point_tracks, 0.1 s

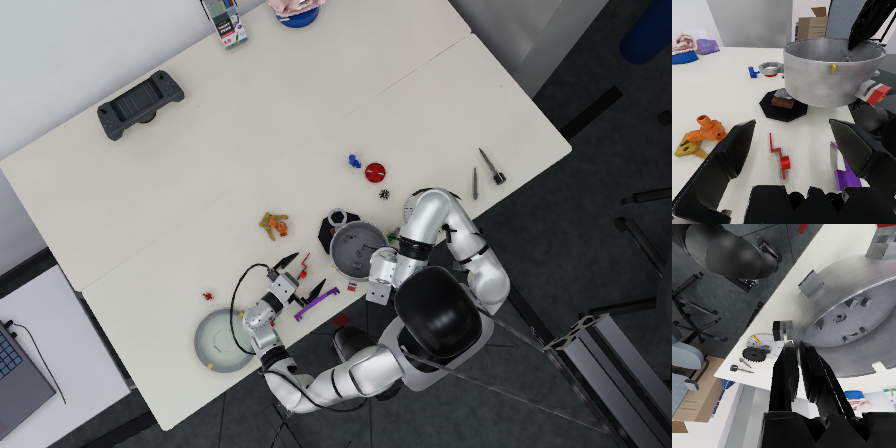R 115 74 1332, 12 -5 99, -96 -27 10, 4. L -63 105 1377, 69 -61 39, 70 69 -15, 81. Camera 1440, -1 -20 -98
0: (385.8, 263.4, 1.213)
1: (393.2, 258.7, 1.331)
2: (382.6, 255.7, 1.333)
10: (270.6, 304.5, 1.330)
11: (324.2, 285.4, 1.370)
12: (293.4, 254.3, 1.385)

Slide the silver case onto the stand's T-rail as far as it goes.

0: (382.4, 265.4, 1.219)
1: (387.5, 260.0, 1.338)
2: (378.9, 257.2, 1.339)
10: (270.7, 304.7, 1.330)
11: (324.2, 285.1, 1.369)
12: (293.1, 254.2, 1.385)
